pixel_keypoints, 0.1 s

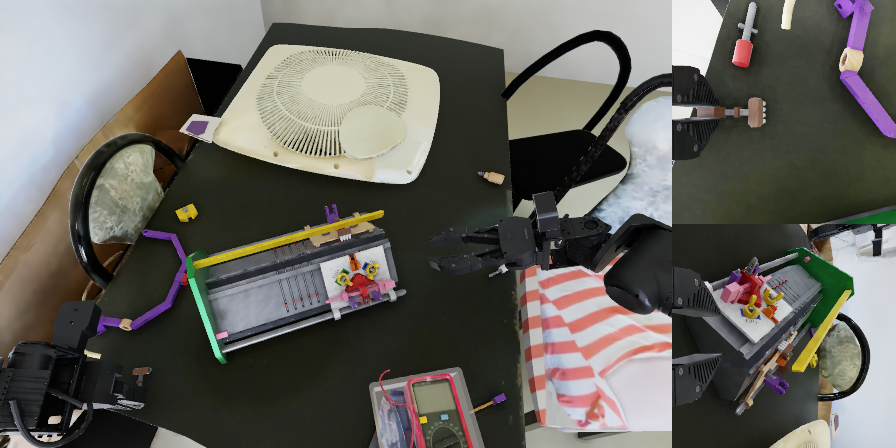R 193 55 738, -90 14 41, 13 -81 57, 36. L -353 305 657, 0 53 85, 100 -6 3, 10. Camera 750, 0 -58 -82

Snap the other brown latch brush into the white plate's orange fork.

R664531500598563498598522502 L253726433300744446288746446
